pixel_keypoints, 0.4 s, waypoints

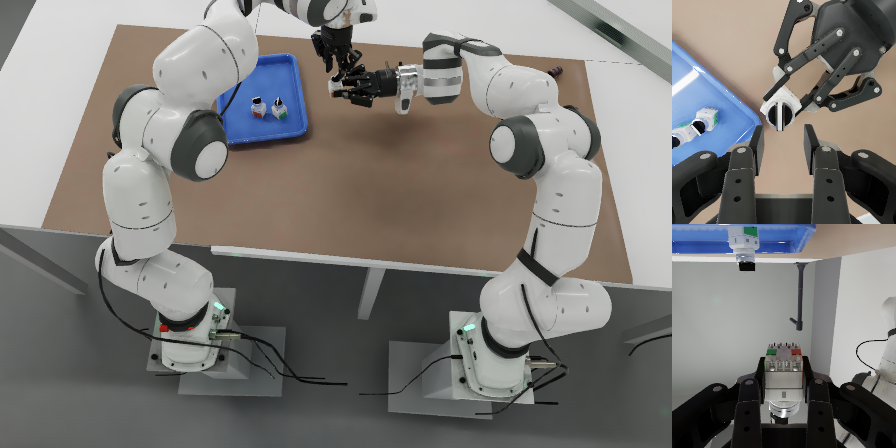R 2 -372 1234, -99 14 -9, 16 89 -42, 32. L -2 -396 1161, -2 43 90, 81 54 -24, 36. Camera 1114, 2 -43 -90

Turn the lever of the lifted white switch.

R543292499500295494501303505 L503222518511285515492269517
